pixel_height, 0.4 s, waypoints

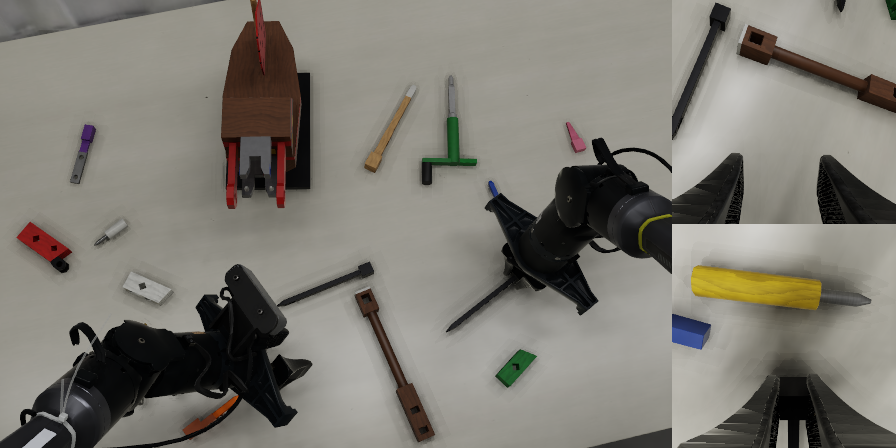R 227 886 247, -11 99 -8, 61 0 -80, 14. L -53 826 139, 59 78 19, 56 -24 -79, 40. Camera 904, 0 94 33, 100 0 0

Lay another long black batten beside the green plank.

R519276010499500500486 L288353079500500500501
